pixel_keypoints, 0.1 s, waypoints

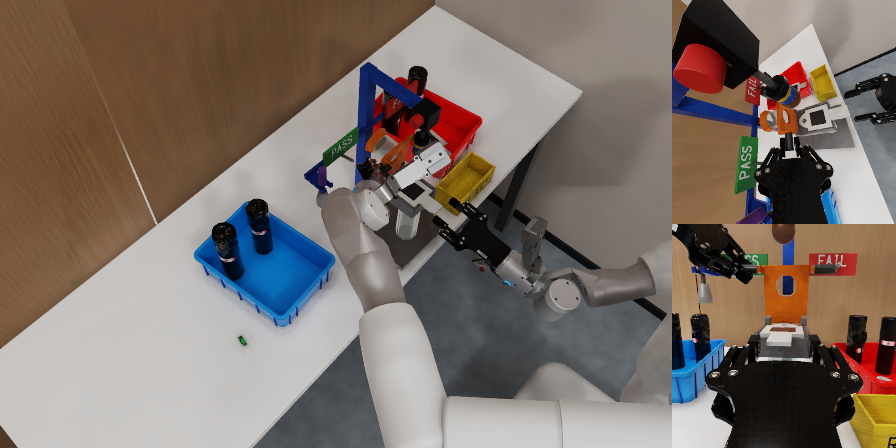R 214 -22 1233, -75 -64 18, 65 -64 41, 47. L 85 -95 1183, 21 -34 92, 59 79 16, 17. Camera 1183, 0 -55 -84

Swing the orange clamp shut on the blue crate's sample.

R672516496608489491625448495 L545467500555442500547422498
